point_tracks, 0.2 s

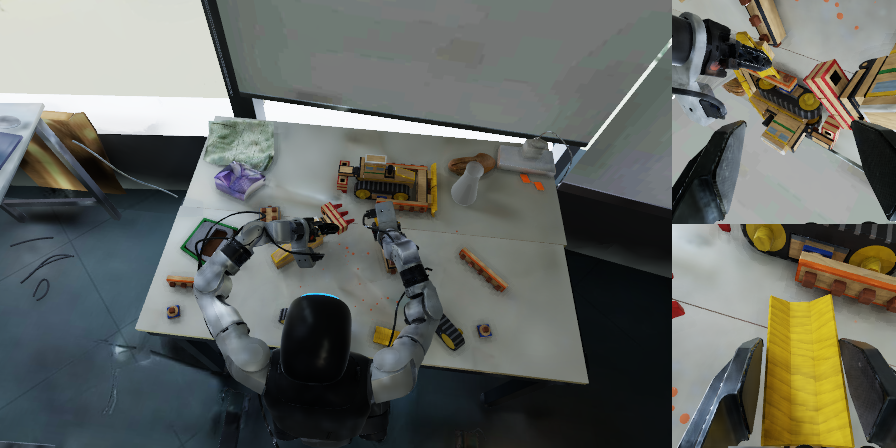R 138 -3 1193, -6 -35 94, 98 -19 -1, 43. L -26 13 1071, 62 -3 78, -78 7 62, 63. Camera 1107, 0 -51 -86
0: (390.9, 238.9, 1.080)
1: (372.7, 225.2, 1.193)
2: (394.1, 221.1, 1.192)
10: (294.0, 231.2, 0.976)
11: (314.2, 230.1, 1.096)
12: (338.7, 228.1, 1.045)

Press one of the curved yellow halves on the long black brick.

0: (390.9, 240.2, 1.085)
1: (380.4, 225.2, 1.198)
2: (387.2, 223.9, 1.197)
10: (294.0, 231.2, 0.976)
11: (314.2, 230.2, 1.096)
12: (338.7, 228.2, 1.045)
